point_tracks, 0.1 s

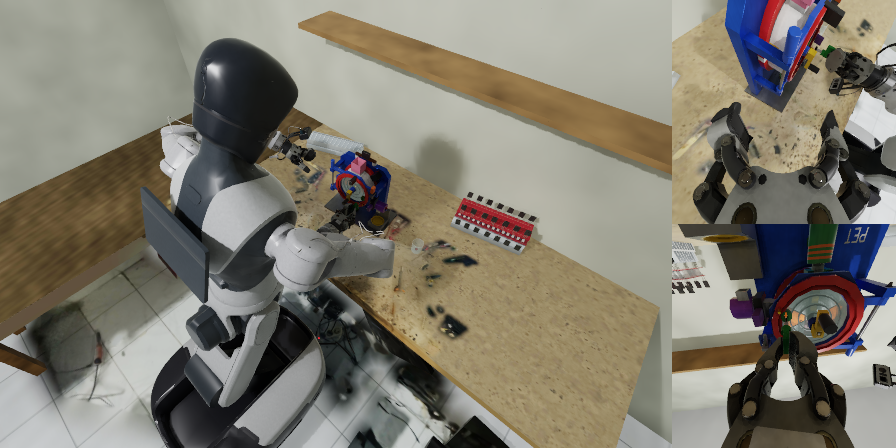R 73 -63 1369, 59 -59 55, -80 -49 34, 8. L -104 -254 1415, 82 50 28, -13 64 -76, 99. Camera 1164, 0 -63 -77
0: (336.3, 225.9, 1.303)
1: (356.3, 210.4, 1.364)
2: (350.8, 207.2, 1.374)
10: (287.5, 148.9, 1.382)
11: (309.1, 171.8, 1.370)
12: (314.2, 157.8, 1.460)

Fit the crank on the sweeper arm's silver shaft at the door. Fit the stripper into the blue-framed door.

0: (337.2, 225.5, 1.309)
1: (356.3, 208.9, 1.368)
2: (352.4, 206.7, 1.375)
10: (287.5, 148.9, 1.382)
11: (309.1, 171.8, 1.369)
12: (314.3, 157.7, 1.460)
